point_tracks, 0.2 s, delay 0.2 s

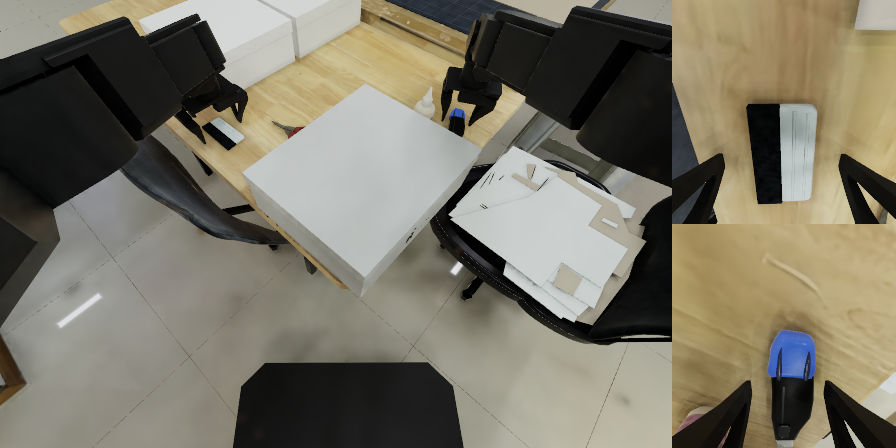R 264 -231 650, -1 50 87, 97 23 -12, 55. L -251 -209 648, -2 49 87, 70 -62 36, 90. Base. Camera 473, -1 -50 -87
0: (481.2, 64.9, 0.546)
1: (440.2, 114.6, 0.654)
2: (475.2, 121.0, 0.645)
10: (199.3, 77.1, 0.543)
11: (241.0, 115.4, 0.668)
12: (198.5, 140.8, 0.629)
base: (0.000, 0.000, 0.000)

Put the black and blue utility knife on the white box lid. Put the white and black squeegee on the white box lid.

0: (481.6, 65.0, 0.546)
1: (440.8, 114.7, 0.655)
2: (475.8, 121.0, 0.646)
10: (199.9, 80.0, 0.547)
11: (241.6, 117.8, 0.671)
12: (199.7, 143.4, 0.632)
